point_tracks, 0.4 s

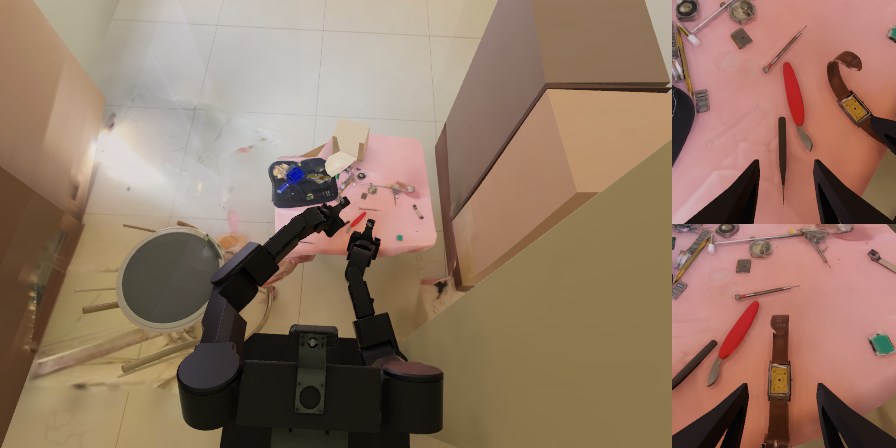R 109 46 1373, 21 -36 91, 95 30 -10, 50. L 12 -11 1377, 48 2 88, 57 75 -33, 39. Camera 1332, 2 -41 -91
0: (361.8, 251.3, 1.264)
1: (357.5, 234.0, 1.376)
2: (376.4, 240.0, 1.369)
10: (322.0, 220.0, 1.272)
11: (344.1, 227.2, 1.368)
12: (334.6, 214.7, 1.387)

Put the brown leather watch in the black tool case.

0: (380.7, 243.8, 1.229)
1: (374.1, 223.4, 1.336)
2: (393.4, 230.6, 1.334)
10: (320.9, 218.9, 1.270)
11: (343.4, 226.1, 1.365)
12: (333.7, 213.3, 1.385)
